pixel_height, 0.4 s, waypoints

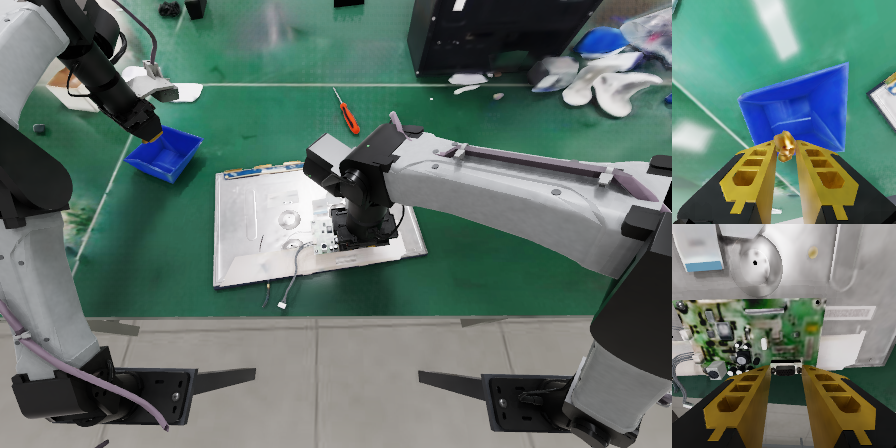R 45 490 201, 0 100 1, 99 0 14, 30. L -399 447 434, -2 100 6, 81 5 -59, 17. Camera 541, 0 90 44, 100 0 0

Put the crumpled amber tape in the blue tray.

R352239059505499501470 L148133094500500500497
